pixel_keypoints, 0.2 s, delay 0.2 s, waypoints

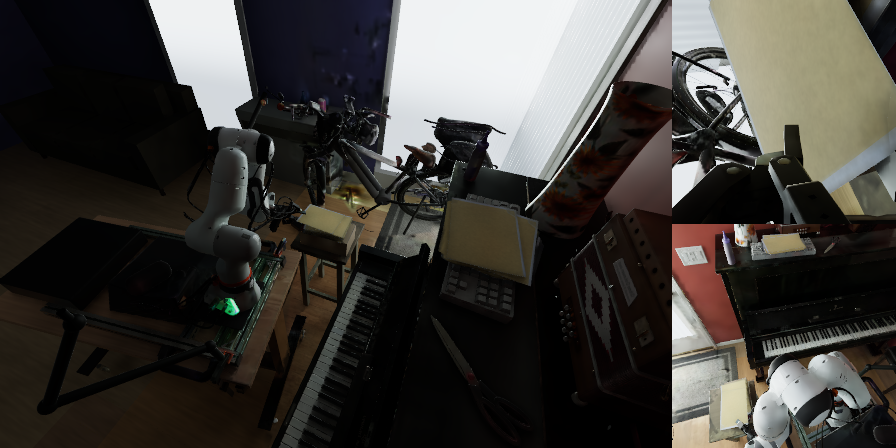R -181 -44 1573, 84 14 52, -44 73 52, 42. Camera 1102, 0 -71 -70

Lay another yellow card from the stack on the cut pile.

R444482497468479493466486485
